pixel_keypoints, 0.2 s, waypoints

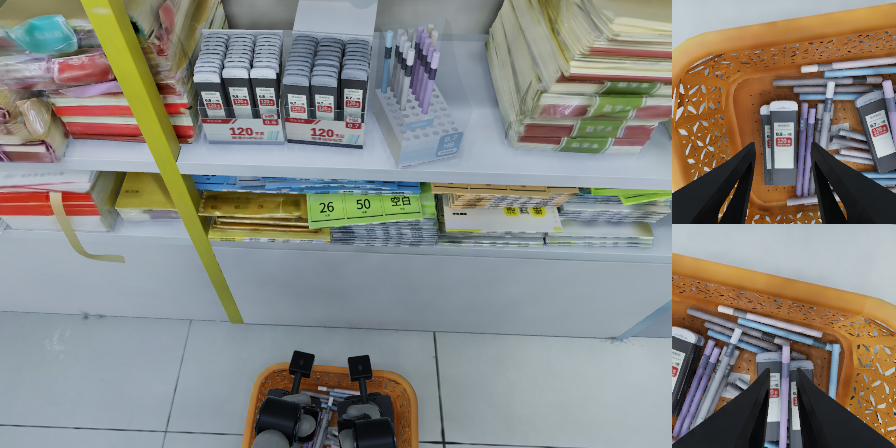R 50 372 940, -6 17 98, 99 -11 8, 21. L -78 375 930, 5 31 95, 98 18 -12, 44. Base. Camera 1078, 0 -56 -83

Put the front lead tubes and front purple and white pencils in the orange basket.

R532793500514773500536768500 L453783500479782500446770501 B500500500
